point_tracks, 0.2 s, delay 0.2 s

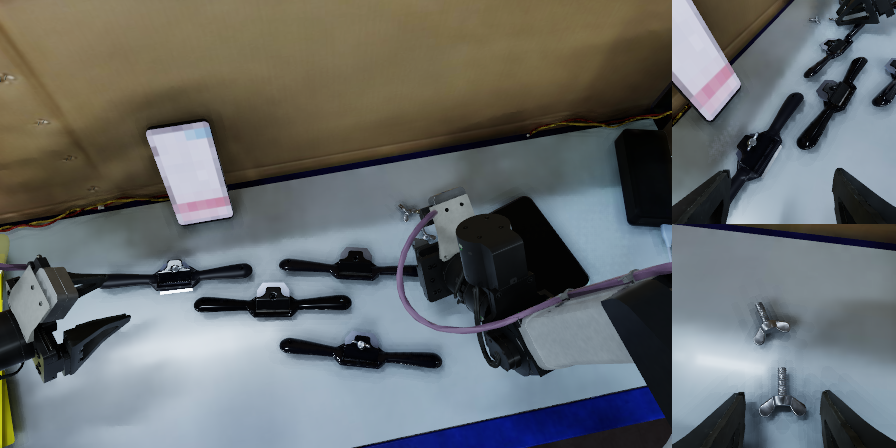R 132 22 784, -29 -38 88, 93 -34 15, 38. L -264 89 650, 74 -29 61, 57 74 -35, 53. Camera 739, 0 -42 -91
0: (474.5, 280.8, 0.678)
1: (412.0, 247.3, 0.779)
2: (449.8, 232.7, 0.788)
10: (-9.4, 344.8, 0.577)
11: (120.7, 327.1, 0.637)
12: (93.2, 276.8, 0.663)

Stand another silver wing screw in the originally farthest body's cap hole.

0: (474.0, 279.7, 0.682)
1: (411.7, 247.4, 0.783)
2: (448.8, 232.8, 0.792)
10: (-9.4, 344.5, 0.577)
11: (120.5, 326.7, 0.637)
12: (93.4, 277.1, 0.663)
